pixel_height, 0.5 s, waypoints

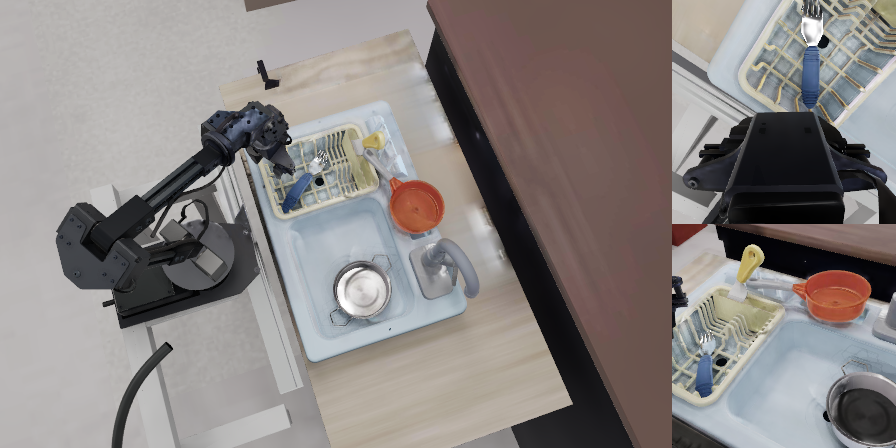R -103 875 354, 0 100 0, 82 0 -58, 34. Camera 1036, 0 96 28, 100 0 0

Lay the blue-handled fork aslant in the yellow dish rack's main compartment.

done
